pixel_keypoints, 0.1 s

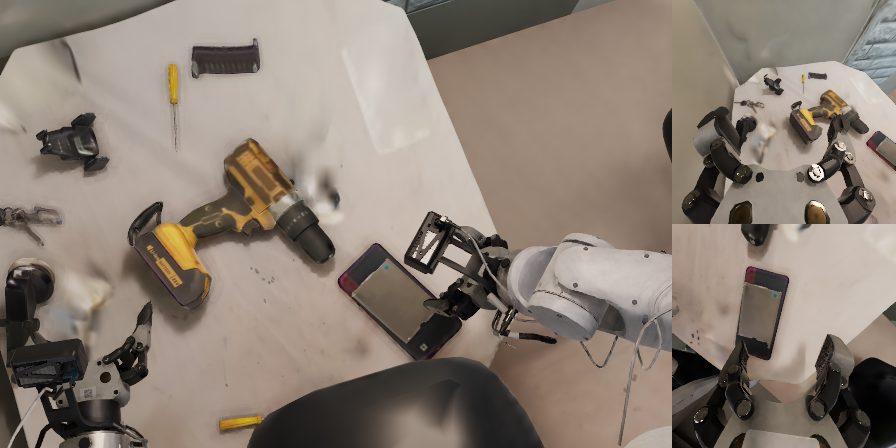R 144 64 1224, -50 -2 87, 48 -84 26, 97. L -281 101 1059, -16 -88 45, 99 -17 1, 120. Camera 1291, 0 -17 -99

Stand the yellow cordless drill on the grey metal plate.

R702571502612622493648498495
